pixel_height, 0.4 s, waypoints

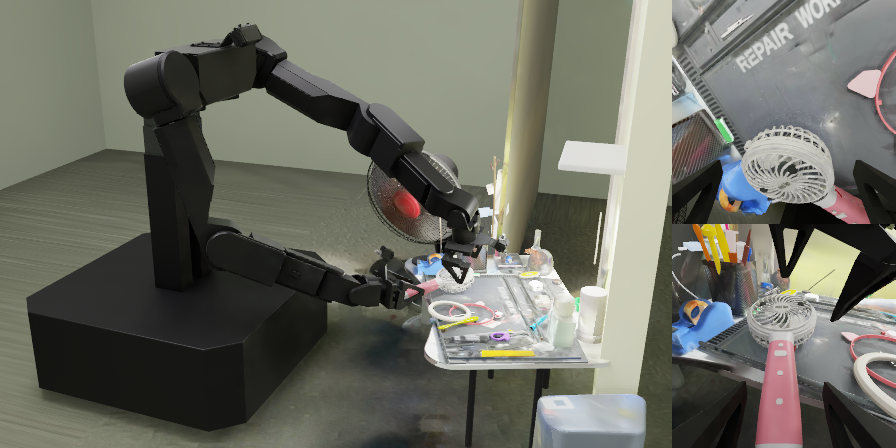R 188 780 1689, 91 13 38, 39 -5 -92, 57. L 317 735 1712, 16 95 26, -46 31 -83, 99. Base. Camera 806, 0 34 94, 100 0 0

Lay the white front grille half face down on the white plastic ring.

R414287026500500500501 L465269068500500501500 B500500500
